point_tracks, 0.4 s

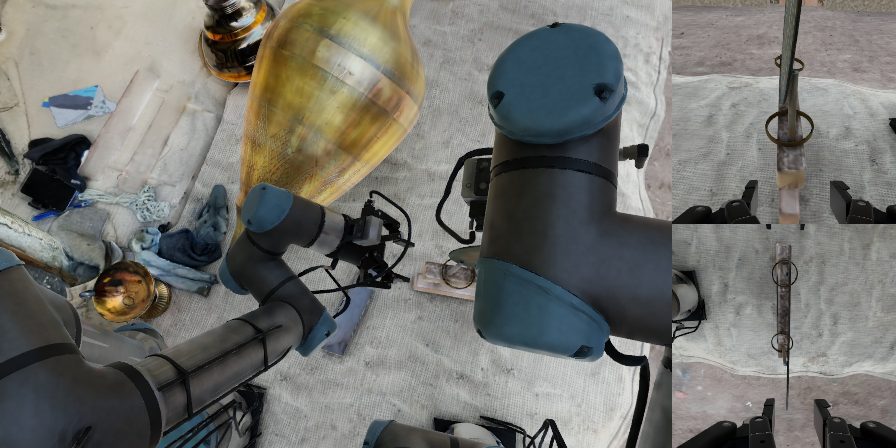R 272 5 540, 47 29 84, 17 -96 24, 35. L 129 70 874, 78 32 53, -18 94 -30, 62. Camera 1030, -5 -31 -95
0: (568.3, 192.3, 0.439)
1: (573.1, 252.2, 0.533)
2: (575.5, 205.6, 0.546)
10: (356.3, 242.6, 0.810)
11: (402.6, 283.5, 0.862)
12: (408.6, 240.9, 0.886)

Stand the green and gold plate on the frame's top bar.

done
